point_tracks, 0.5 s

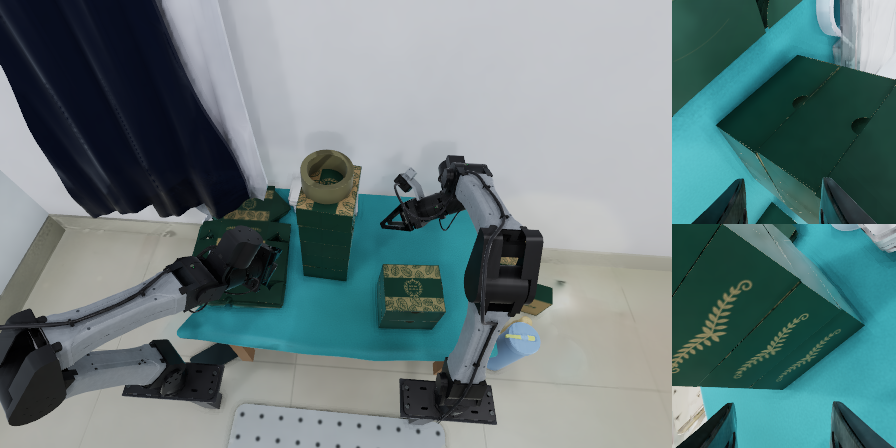R 130 -5 898, -83 30 48, 44 -18 88, 44. L -145 79 858, 39 -11 91, 35 -90 -26, 34. Camera 909, 2 -54 -84
0: (436.0, 206.2, 0.841)
1: (384.9, 224.2, 0.870)
2: (393.1, 219.7, 0.926)
10: (241.8, 269.2, 0.748)
11: (277.5, 247.6, 0.851)
12: (270.5, 268.0, 0.865)

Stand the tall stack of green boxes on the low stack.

0: (412.2, 219.4, 0.939)
1: (369.1, 240.7, 0.930)
2: (369.4, 234.6, 0.992)
10: (259.9, 273.1, 0.830)
11: (290.5, 245.5, 0.922)
12: (288.9, 264.4, 0.942)
